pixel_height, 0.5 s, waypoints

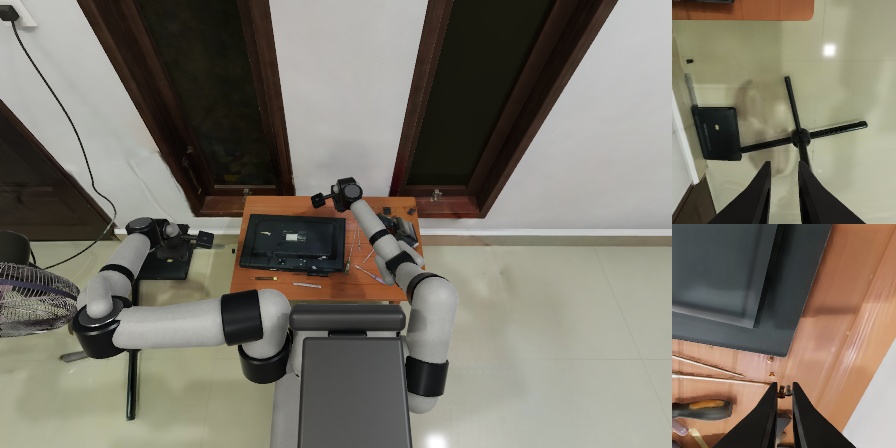R 28 1102 778, -2 100 9, -23 -9 97, 9. L -440 968 516, -1 100 1, 0 1 -100, 17. Camera 1191, 0 84 54, 100 -1 0

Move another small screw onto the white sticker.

R304225082501442501496 L184255224500500500501
